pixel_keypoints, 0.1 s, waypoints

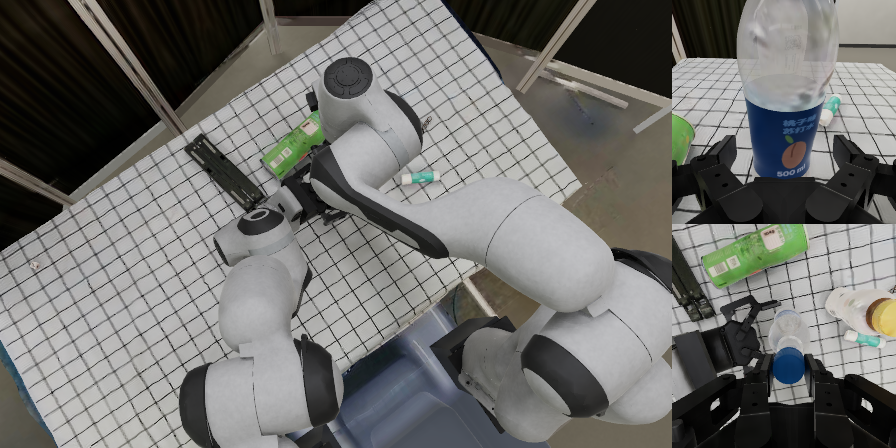R 19 -139 1076, 1 20 98, 93 -36 7, 27. L 13 -98 1256, 76 -47 45, 60 78 -18, 85. Camera 1299, 0 -20 -98

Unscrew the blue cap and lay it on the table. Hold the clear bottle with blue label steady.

R510363500505398501514393499 L450492477506479478474426482
